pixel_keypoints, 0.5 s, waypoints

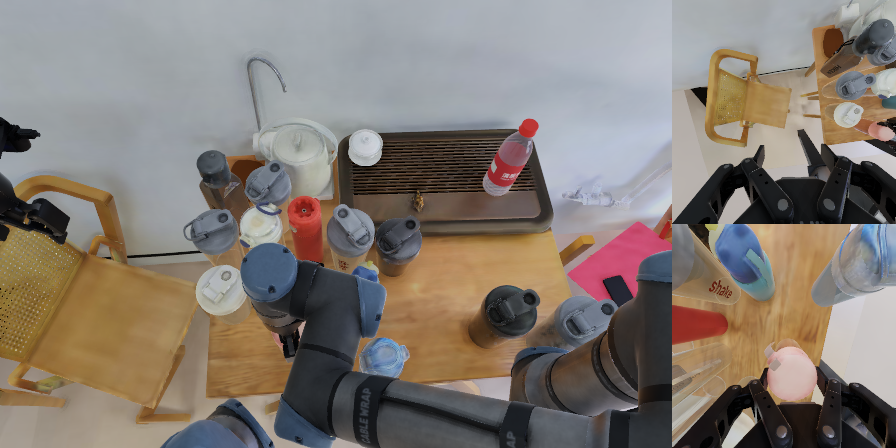R -88 199 879, 0 45 89, 24 86 -44, 73. L -458 20 709, -1 45 89, 100 6 -2, 87. Camera 997, 0 -45 -89

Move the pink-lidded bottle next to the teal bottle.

R447625483451635475456673496 L151461500237523500166516500
